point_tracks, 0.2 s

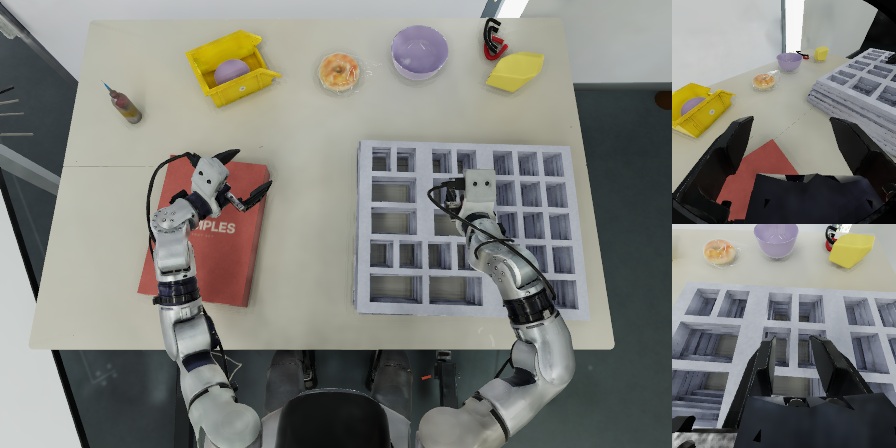R 233 -66 786, -3 -61 79, 100 -4 0, 36. L -157 -101 768, 68 -59 44, 70 69 -16, 82. Camera 880, -1 -26 -97
0: (478.3, 228.3, 0.691)
1: (444.8, 189.5, 0.786)
2: (474.2, 188.3, 0.786)
10: (197.0, 205.9, 0.715)
11: (269.7, 187.9, 0.759)
12: (232.6, 150.6, 0.776)

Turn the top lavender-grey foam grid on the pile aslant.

0: (475.7, 228.3, 0.700)
1: (444.9, 190.5, 0.797)
2: (473.4, 190.2, 0.796)
